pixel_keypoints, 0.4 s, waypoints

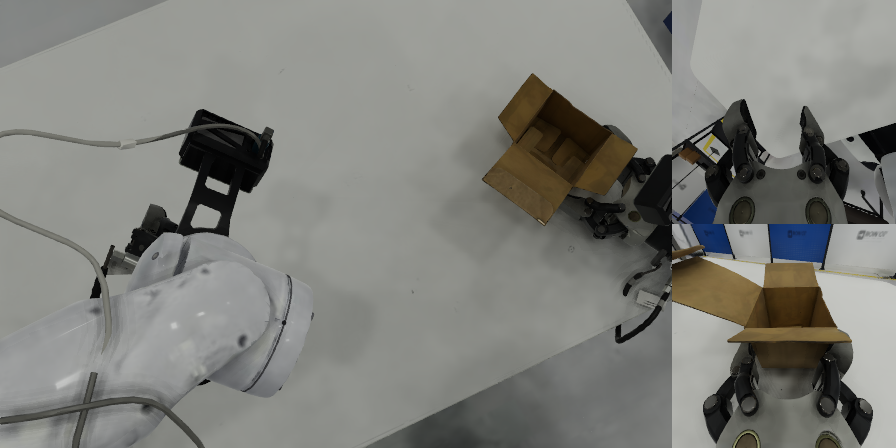R 270 -68 909, -79 -57 24, 61 -76 21, 92. L -142 23 717, -23 -12 96, 90 36 26, 60. Camera 908, 0 -25 -97

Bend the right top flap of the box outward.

R827500500705471499763352501 L350574500387562501299513499
